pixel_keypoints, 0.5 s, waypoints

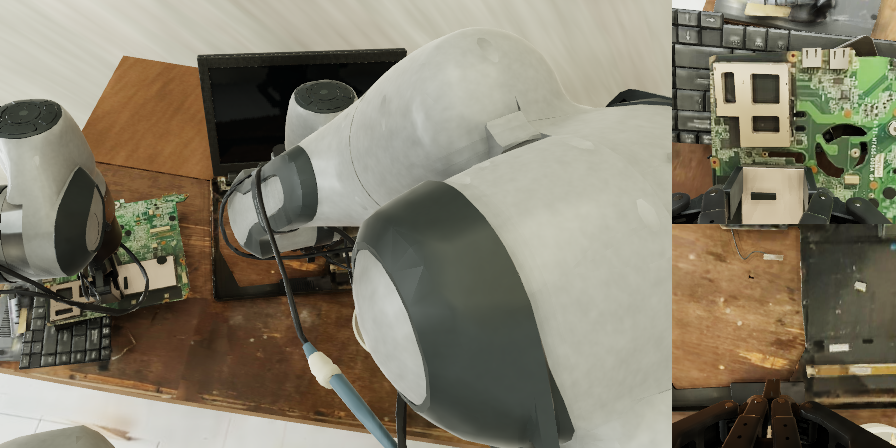R -41 49 904, -8 55 83, 99 -2 11, 2. L -334 83 834, -9 54 84, -25 -83 51, 53. Camera 845, 8 -55 -83

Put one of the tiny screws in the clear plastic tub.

R563573443544628450555626450 L259521500281567488281596512
